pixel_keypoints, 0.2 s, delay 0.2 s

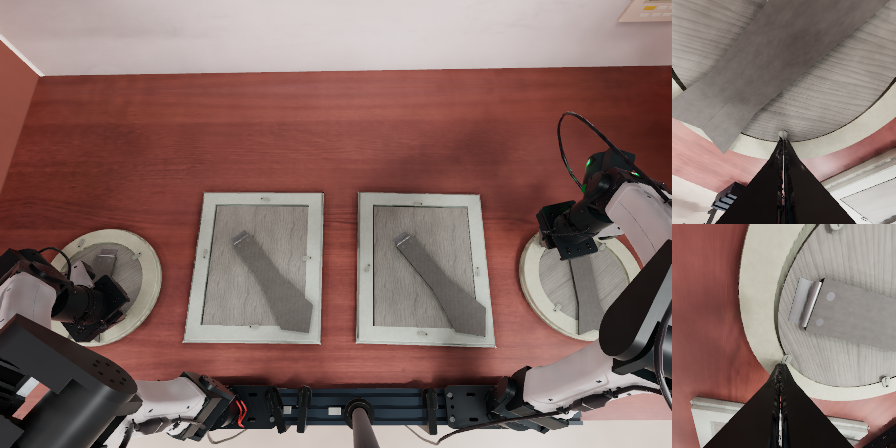R 421 39 787, 2 34 94, 22 92 -34, 0. L -414 171 752, 2 33 94, 70 -68 22, 0. Camera 795, -2 -34 -94

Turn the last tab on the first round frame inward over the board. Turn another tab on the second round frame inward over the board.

R744497496712522496708535497 L230619462274624470265636469
